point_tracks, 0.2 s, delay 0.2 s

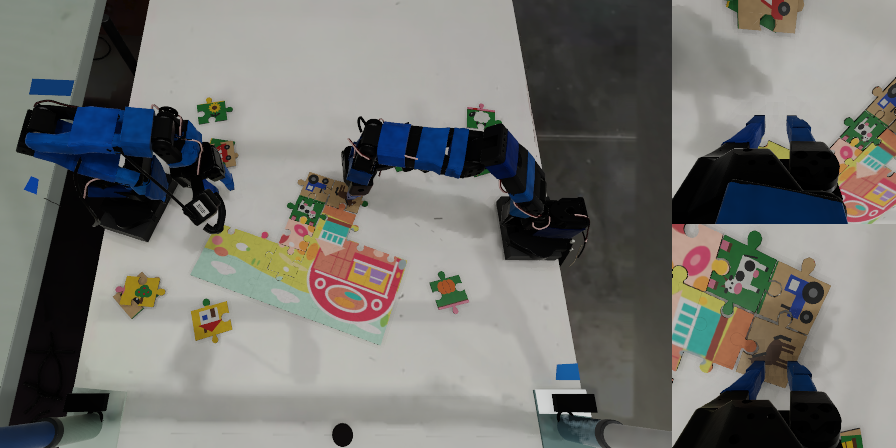R 24 -68 680, -14 33 93, -6 -94 33, 18. L -177 -61 645, 19 35 92, 94 -34 -6, 17. Camera 636, 1 -37 -93
0: (365.4, 147.2, 0.568)
1: (351.4, 193.9, 0.674)
2: (349.7, 173.4, 0.686)
10: (184.6, 145.8, 0.535)
11: (235.6, 181.7, 0.643)
12: (214.1, 189.8, 0.646)

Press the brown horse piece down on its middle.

0: (364.0, 149.2, 0.583)
1: (347.7, 192.8, 0.690)
2: (342.2, 172.9, 0.699)
10: (184.8, 145.7, 0.535)
11: (235.7, 181.6, 0.643)
12: (214.3, 189.7, 0.646)
